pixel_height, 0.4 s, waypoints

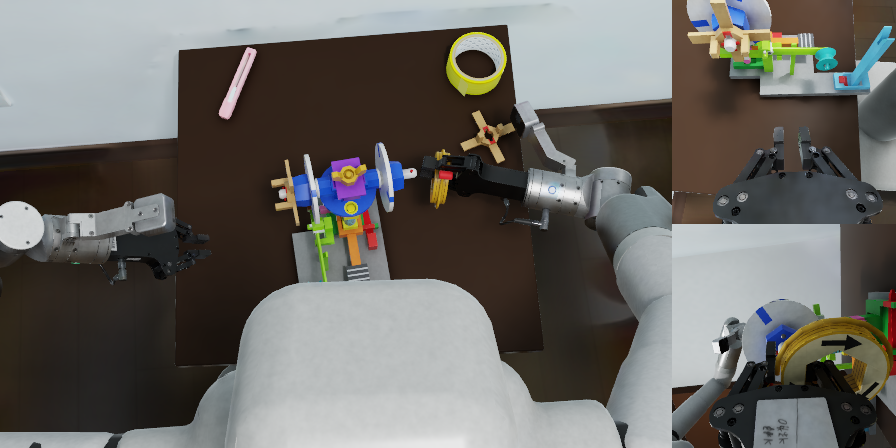R 139 1137 419, -98 2 22, 0 99 -11, 22. L -187 1099 293, 78 62 12, 15 0 -99, 13. Camera 1291, 0 96 28, 100 0 0

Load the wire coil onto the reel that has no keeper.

R436170154501500493481 L199247191500500500500
